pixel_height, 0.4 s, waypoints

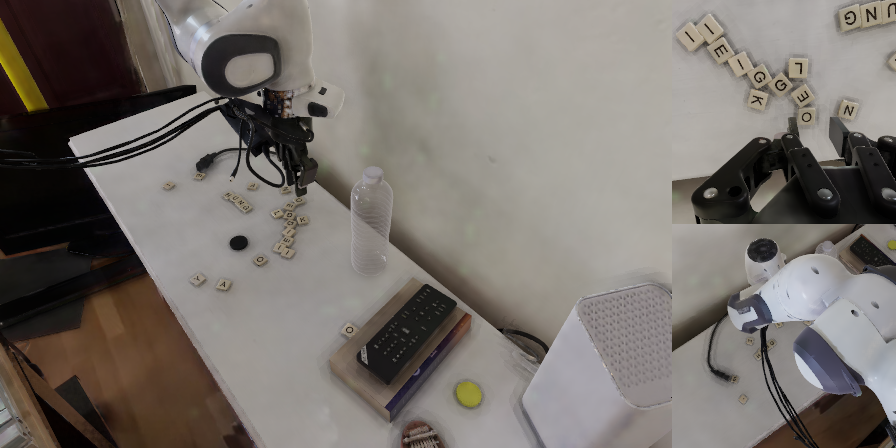R -89 531 646, -1 100 0, -52 0 86, 35. Camera 575, -2 70 71, 100 3 0

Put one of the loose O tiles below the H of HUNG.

R298198013500500500501
